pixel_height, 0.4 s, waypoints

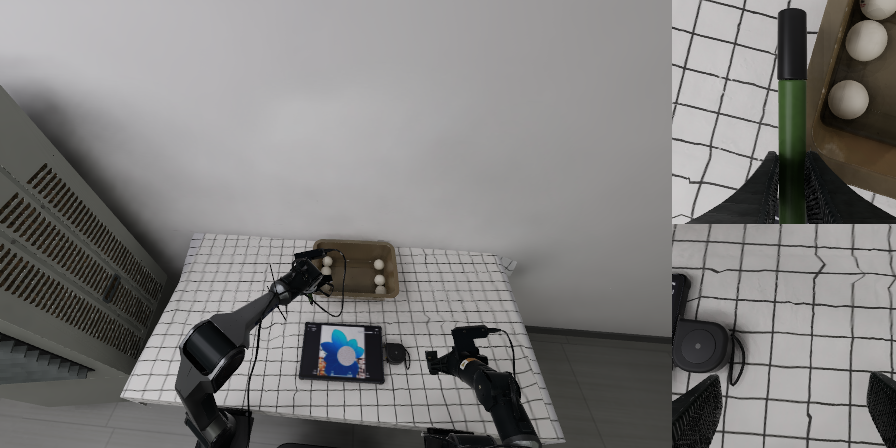R 302 792 223, -5 86 51, 100 1 9, 81. L -77 804 425, -6 94 34, 97 -2 25, 14. Camera 936, 1 76 65, 100 -1 0

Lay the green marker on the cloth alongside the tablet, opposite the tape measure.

R445354145500500500501 L292333076498528505494
